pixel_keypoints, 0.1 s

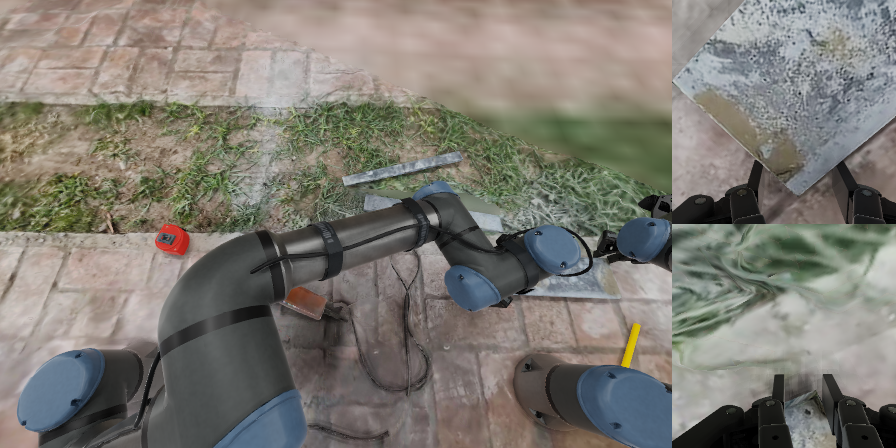R 714 86 739, 1 41 91, 89 40 -19, 28. L 332 166 710, -1 42 91, 69 66 -30, 48. Camera 744, -1 -41 -91

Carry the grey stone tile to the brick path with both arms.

R809525506757545503771554507 L653580501638607505622586498
